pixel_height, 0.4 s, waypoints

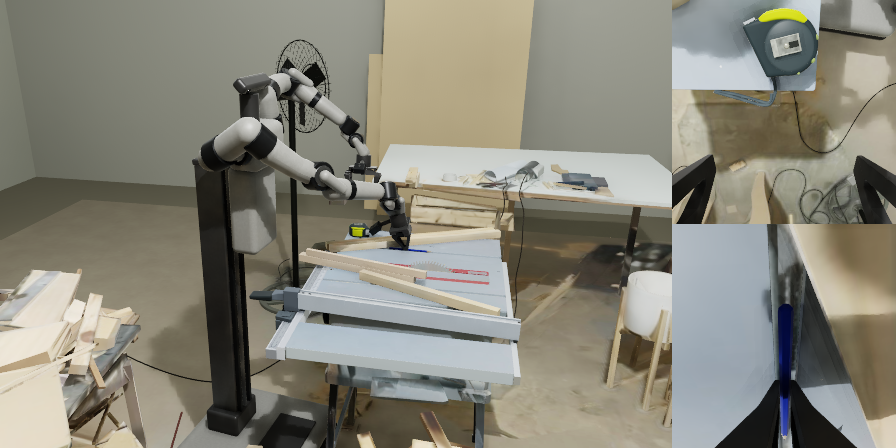R 247 806 1973, 27 96 4, 21 -10 97, 7. L 101 665 2203, -3 99 -17, -98 0 21, 89. Camera 819, 0 34 94, 100 0 0

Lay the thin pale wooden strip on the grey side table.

R406247013500500500513 L362190154500500500501
